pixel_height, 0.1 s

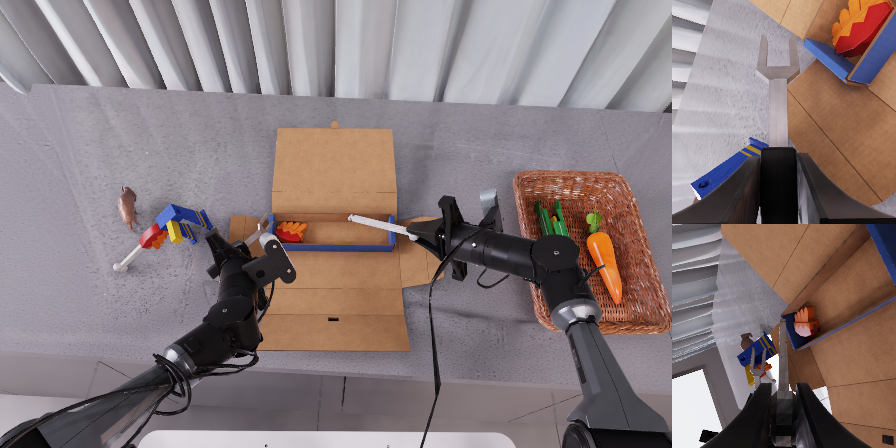R 134 686 372, -76 44 47, 28 88 -39, 11. L -166 735 360, -17 58 80, 45 76 -46, 18. Camera 854, 0 87 49, 100 0 0

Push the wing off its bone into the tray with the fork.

R443228166512511490489 L226256119496494485482
